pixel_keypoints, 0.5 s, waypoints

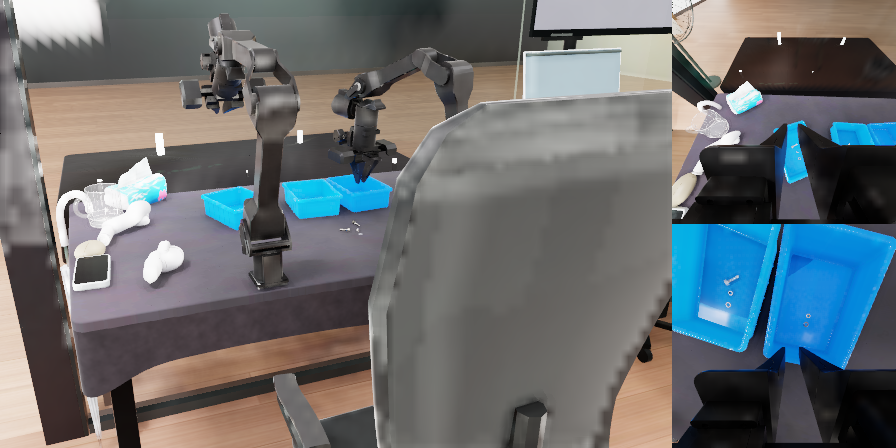R 64 -117 1550, -7 91 41, 79 -20 58, 15. L -266 -263 1381, -29 34 89, 93 -12 35, 12. Camera 521, 0 -94 -35

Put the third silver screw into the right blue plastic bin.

R528358489517427488530423491 L392287500393329501377331499
